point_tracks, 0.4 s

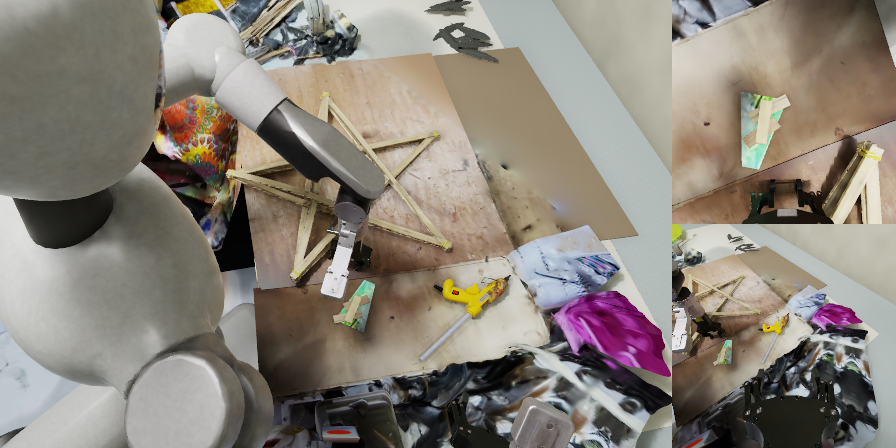R 201 251 581, 35 -32 88, 90 38 -22, 69. L 30 86 989, -2 55 84, -97 -21 12, 31. Camera 911, 0 -50 -87
0: (486.7, 498.8, 0.475)
1: (458.7, 402.5, 0.590)
2: (526.3, 435.5, 0.571)
10: (352.1, 234.3, 0.888)
11: (338.3, 260.6, 0.992)
12: (360.7, 265.7, 0.986)

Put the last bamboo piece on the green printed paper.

10: (352.1, 234.6, 0.889)
11: (340.3, 260.9, 0.992)
12: (358.9, 265.4, 0.987)
